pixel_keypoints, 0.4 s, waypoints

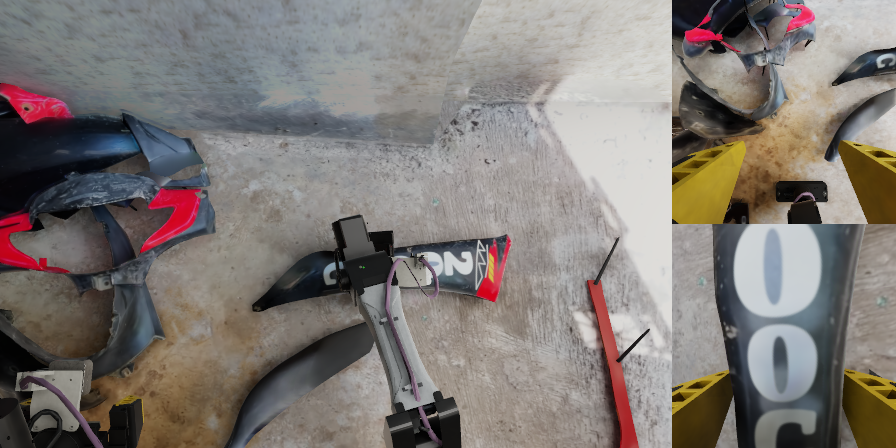R 101 90 993, 35 2 94, 7 100 -4, 93. L -329 242 663, -4 -23 97, 100 1 4, 94. Camera 1026, 5 -24 -97

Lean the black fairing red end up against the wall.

R533573500549544499551591501
